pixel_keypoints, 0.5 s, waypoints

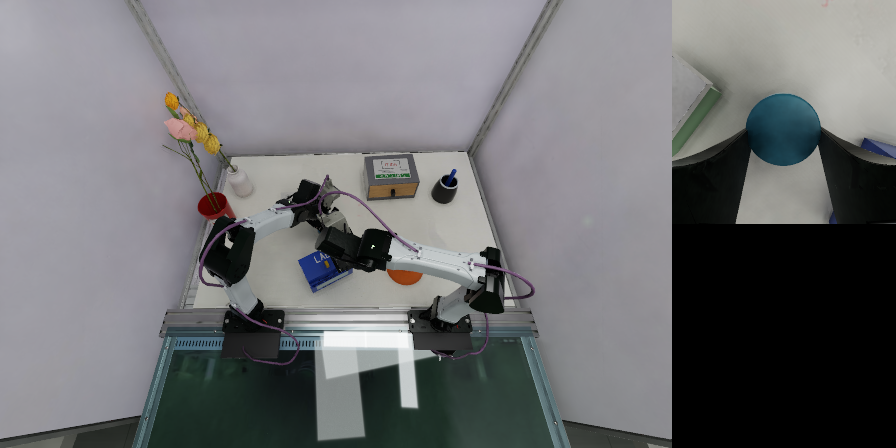R 21 99 820, -26 -5 96, -85 48 -21, 35. L -48 -14 1036, 47 0 88, 71 60 -38, 67. Camera 962, -3 -50 -87

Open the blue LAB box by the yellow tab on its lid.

R504577531504552526485565527 L456489419484498429470480426
